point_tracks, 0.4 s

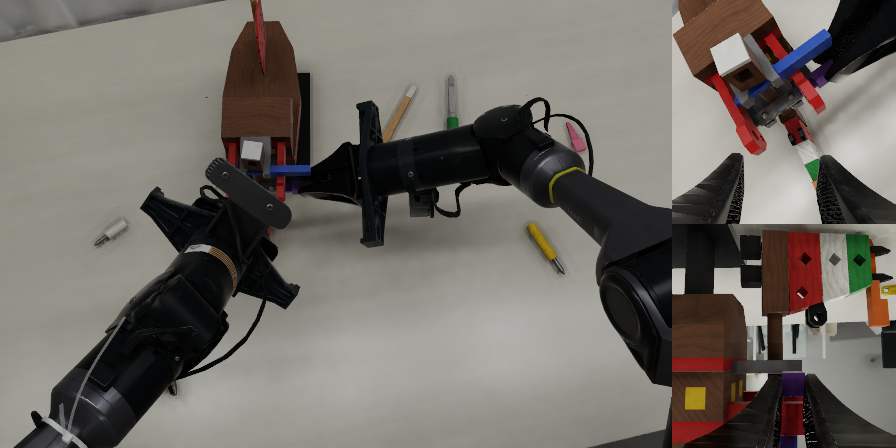R -25 -44 840, -90 16 41, 2 94 -33, 11. L -99 -2 758, 10 -34 94, 80 58 13, 39. Camera 904, 0 -33 -94
0: (413.7, 164.4, 0.791)
1: (313.4, 171.9, 0.845)
2: (313.6, 197.5, 0.835)
10: (208.7, 269.1, 0.646)
11: (262.6, 239.2, 0.762)
12: (215.0, 205.2, 0.754)

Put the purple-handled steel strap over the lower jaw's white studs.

0: (415.4, 164.9, 0.793)
1: (316.2, 166.2, 0.851)
2: (316.1, 204.0, 0.836)
10: (208.7, 269.1, 0.646)
11: (262.8, 239.3, 0.762)
12: (214.7, 204.9, 0.754)
